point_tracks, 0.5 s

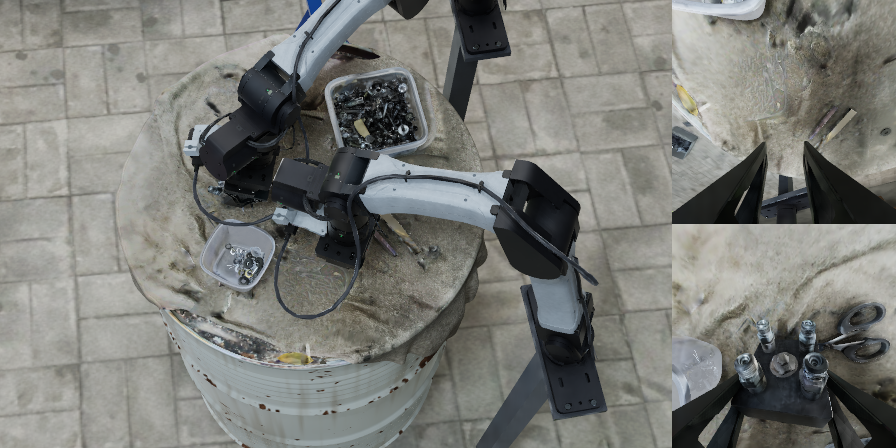R -143 -69 1635, -25 41 88, 10 -89 44, 71. L 19 39 1542, 1 39 92, 35 -87 36, 40. Camera 1533, 0 -38 -92
0: (258.1, 142.9, 1.529)
1: (240.0, 205.6, 1.614)
2: (248.2, 154.5, 1.655)
10: (348.5, 218.9, 1.431)
11: (355.6, 233.2, 1.553)
12: (341.7, 268.7, 1.531)

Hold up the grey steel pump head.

0: (256.1, 128.2, 1.489)
1: (240.4, 180.1, 1.585)
2: (244.6, 153.4, 1.605)
10: (348.6, 219.0, 1.431)
11: (355.7, 233.1, 1.553)
12: (341.7, 268.9, 1.531)
